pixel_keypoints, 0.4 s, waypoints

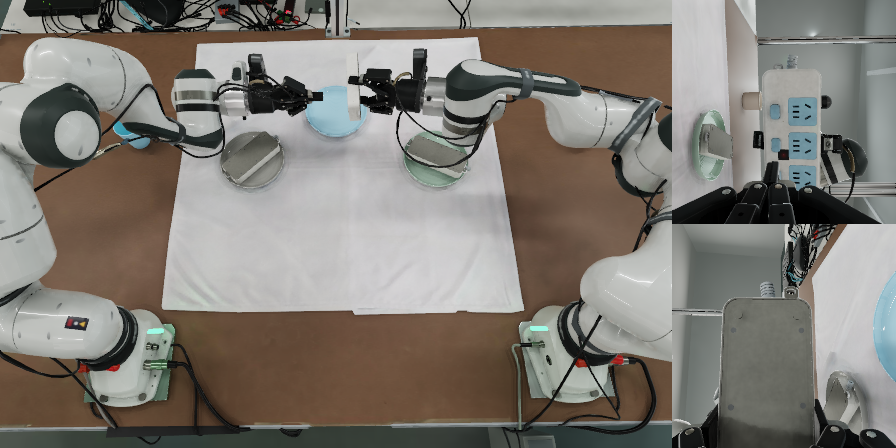R 42 -333 995, -95 -18 25, 17 35 92, 71. L -44 -322 1012, 100 -3 0, -1 -36 -93, 0. Camera 1033, -1 -36 -93

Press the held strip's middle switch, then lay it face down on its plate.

R563307501515289520517309483 L436313500482307504483313497
